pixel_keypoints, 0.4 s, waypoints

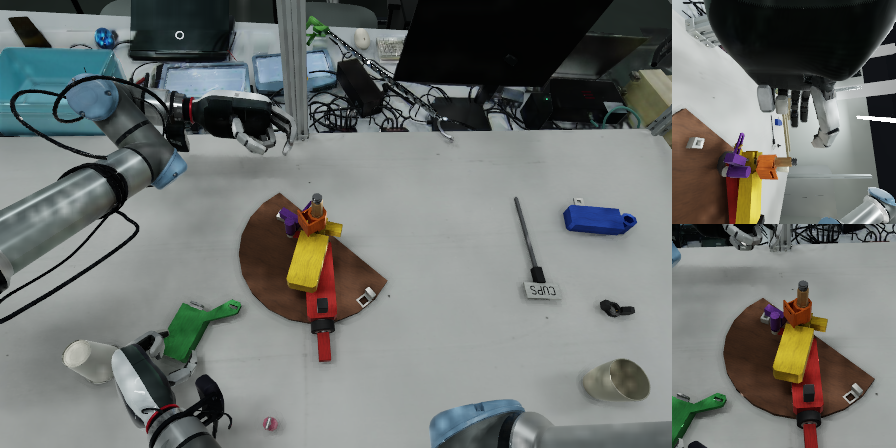R -335 256 758, 12 4 99, -94 -31 12, 77, tips -28 92 199, -27 183 198, -52 159 185, -19 106 114, -62 116 85. L -126 -164 754, 63 34 -70, -78 30 -55, 53, tips -66 -96 181, -64 -168 184, -84 -159 173, -37 -102 119, -79 -117 77. Camera 844, 5 -50 -86

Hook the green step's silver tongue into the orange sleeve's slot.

R301716510352692511326679505t500506498i499492499m500500500r500500500 L412364500421386498455375503t500499500r500500500
